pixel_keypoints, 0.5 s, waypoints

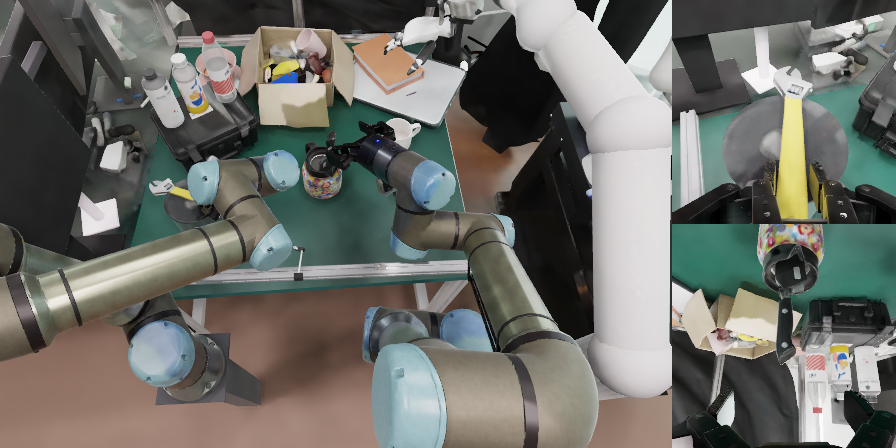R 18 -203 926, -50 -46 73, -82 52 -24, 88. L -311 -60 990, -67 13 73, 30 -85 43, 31. Camera 1054, 0 -46 -89

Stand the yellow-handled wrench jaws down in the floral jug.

R537393500526352499489383501 L392429448369441445366451458
